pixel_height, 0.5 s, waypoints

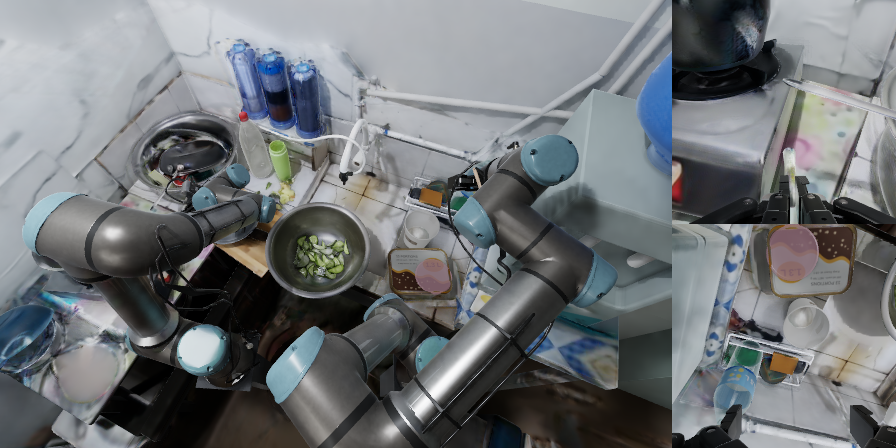R 327 651 467, 3 88 47, -100 0 7, 88. L -540 980 593, -78 62 -8, -11 -1 99, 8. Camera 1077, -1 87 49, 100 1 0

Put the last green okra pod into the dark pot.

R473189426500500500501 L151196264512443476501
